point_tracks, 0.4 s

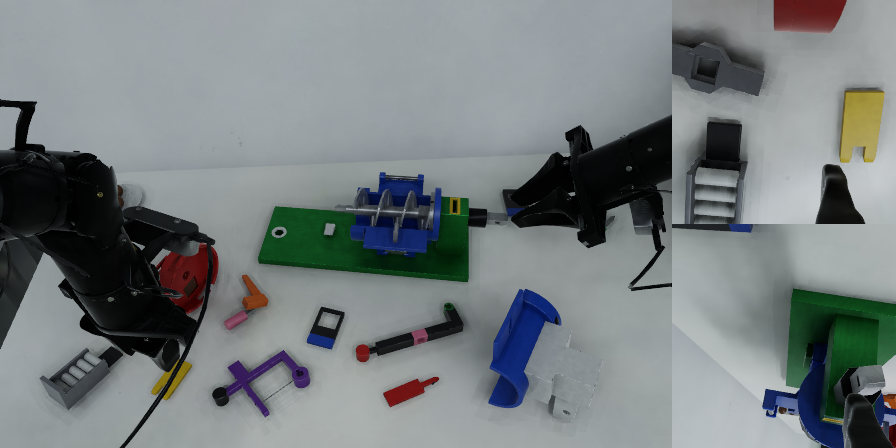R 215 -18 635, -66 34 67, -14 82 -56, 23. L -186 126 565, 5 66 75, 90 29 -32, 38. Camera 547, -5 -69 -72
0: (633.1, 165.0, 0.555)
1: (524.8, 193.7, 0.647)
2: (526.5, 223.8, 0.623)
10: (109.8, 278.0, 0.475)
11: (174.9, 359.0, 0.556)
12: (128.7, 338.2, 0.574)

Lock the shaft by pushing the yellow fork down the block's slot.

0: (633.1, 165.1, 0.555)
1: (524.8, 193.6, 0.647)
2: (526.5, 223.9, 0.623)
10: (111.1, 287.1, 0.477)
11: (176.0, 370.4, 0.554)
12: (129.4, 349.4, 0.574)
